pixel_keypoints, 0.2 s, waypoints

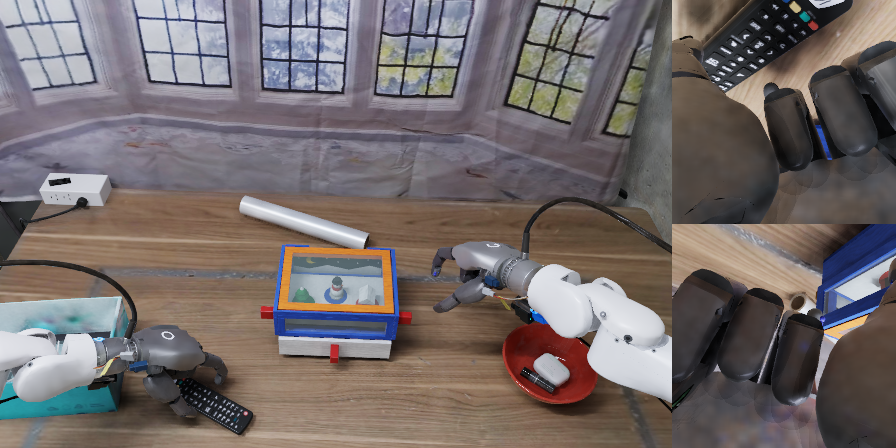R 184 117 983, -33 61 72, -6 75 -66, 59, tips -56 -126 238, -53 -201 238, -17 -140 136, 2 -141 135, 18 -144 125. L -230 291 969, 12 76 63, 48 -60 64, 58, tips -67 131 230, -65 200 229, -28 144 137, -6 148 132, 11 151 128. Camera 918, 3 -72 -69

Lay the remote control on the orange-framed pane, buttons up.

R641541500604575498607628502i500500500 L348695505383732505353789502i500500500m500500500l500500500
